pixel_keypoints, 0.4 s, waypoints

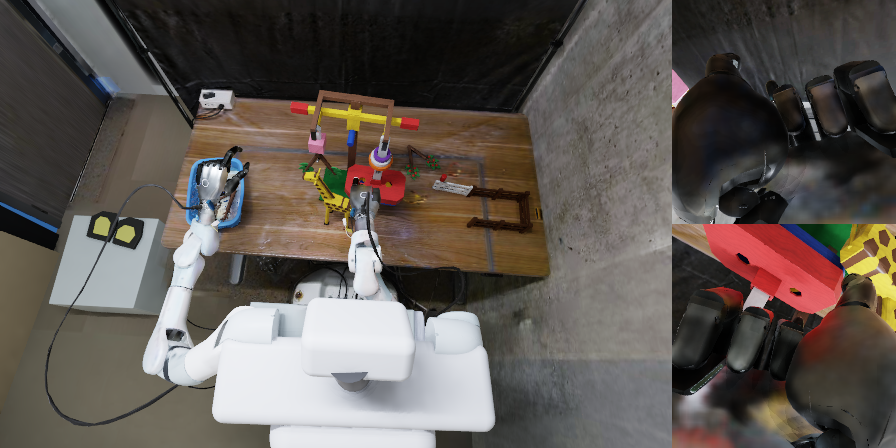R 67 -86 1113, 3 -7 100, -28 96 8, 61, tips -34 -126 242, -32 -198 243, -7 -144 142, 13 -145 137, 32 -150 128. L -282 -200 1042, 52 -66 54, -29 -73 -62, 38, tips -35 145 233, -35 192 233, -12 152 144, 5 158 133, 24 163 123. Camera 1254, 0 -36 -93

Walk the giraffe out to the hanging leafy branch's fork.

R523460497525440497517479498t500500500i500500500 L380436500402387497413415503t500500500i500499500
